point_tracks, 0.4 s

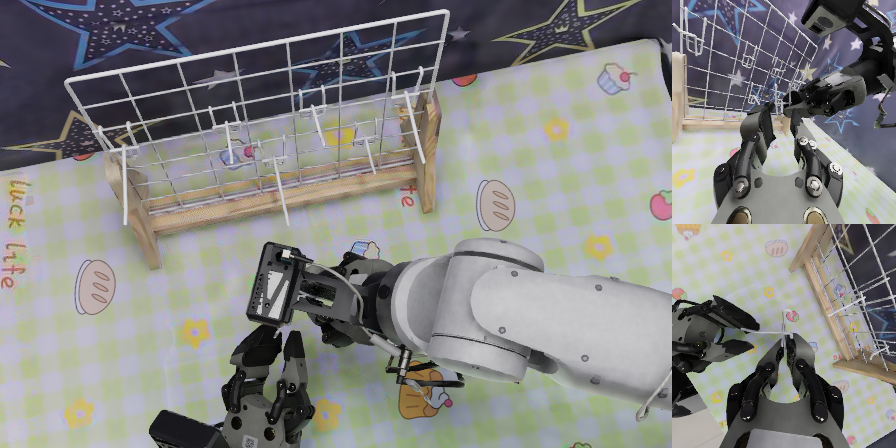R -27 73 884, -60 3 80, 24 -95 21, 3. L -54 113 864, 18 -98 0, 86 16 -49, 20. Camera 1044, 0 -33 -95
0: (387.1, 302.3, 0.789)
1: (306.8, 307.8, 0.882)
2: (312.3, 285.9, 0.887)
10: (258.8, 458.6, 0.864)
11: (297.6, 343.2, 0.855)
12: (264.3, 334.3, 0.874)

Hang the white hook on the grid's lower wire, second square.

0: (387.0, 302.5, 0.789)
1: (307.0, 306.6, 0.882)
2: (311.8, 287.4, 0.886)
10: (261.1, 445.0, 0.865)
11: (299.2, 329.2, 0.855)
12: (266.4, 320.9, 0.874)
